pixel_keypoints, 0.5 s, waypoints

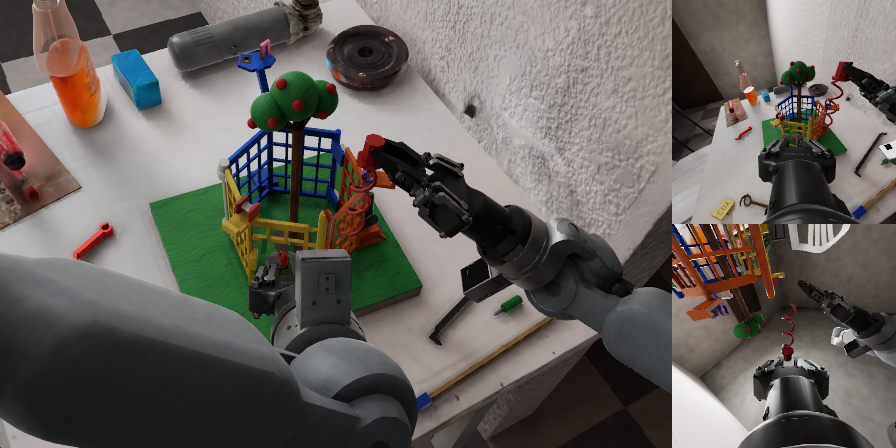R 42 -74 684, -78 -46 -43, -3 70 -71, 19. L -58 36 752, -21 -32 92, 98 -3 21, 17. Camera 845, 8 -58 -81

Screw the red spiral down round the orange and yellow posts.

R605444504516363488517384510 L464618500465548501428549499
